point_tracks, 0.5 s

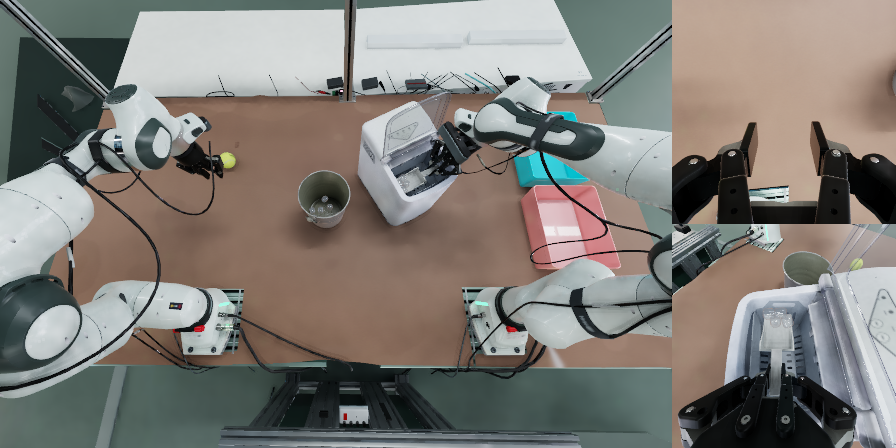R 323 -180 922, -45 42 79, -41 -88 24, 19. L -405 -162 899, 14 32 94, 99 -4 -13, 45. Camera 1066, -1 -32 -95
0: (459.5, 148.4, 0.827)
1: (433.7, 175.7, 0.917)
2: (428.2, 166.3, 0.926)
10: (190.7, 154.8, 0.787)
11: (223.1, 174.5, 0.895)
12: (204.8, 175.7, 0.903)

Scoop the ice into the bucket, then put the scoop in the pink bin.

0: (459.1, 147.6, 0.826)
1: (431.2, 172.7, 0.916)
2: (428.2, 167.7, 0.921)
10: (190.7, 154.8, 0.787)
11: (222.9, 174.5, 0.895)
12: (204.9, 175.7, 0.903)
